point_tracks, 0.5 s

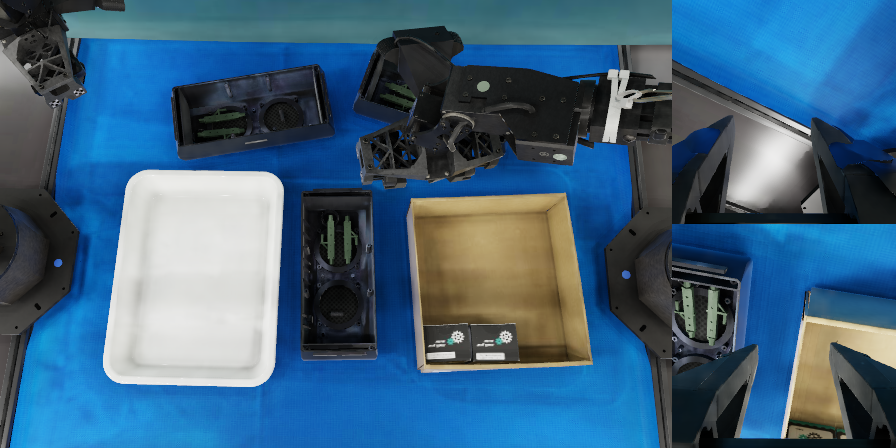R 96 -58 722, -8 23 97, 98 -13 11, 39. L -353 -191 780, 2 30 95, 49 83 -27, 40. Camera 823, -2 -29 -96
0: (438.9, 139.2, 0.605)
1: (391.2, 179.0, 0.718)
2: (437.8, 173.0, 0.725)
10: (19.9, 22.3, 0.665)
11: (76.4, 96.6, 0.772)
12: (59.5, 61.8, 0.788)

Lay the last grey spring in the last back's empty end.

done
